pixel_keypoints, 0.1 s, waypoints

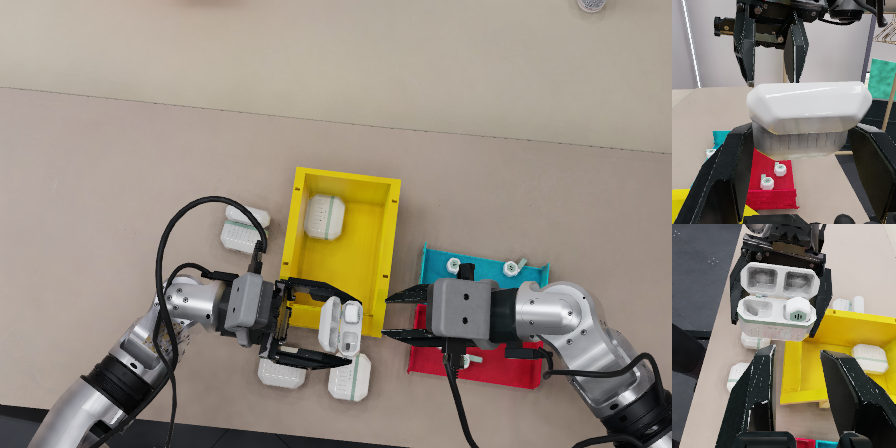R 55 87 831, -85 5 53, 5 -98 18, 24. L 9 104 853, 98 13 -16, -17 94 -29, 53. Camera 1005, 0 -29 -96

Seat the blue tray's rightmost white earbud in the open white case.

R683588517598638555594580552 L394631501504706502516609500
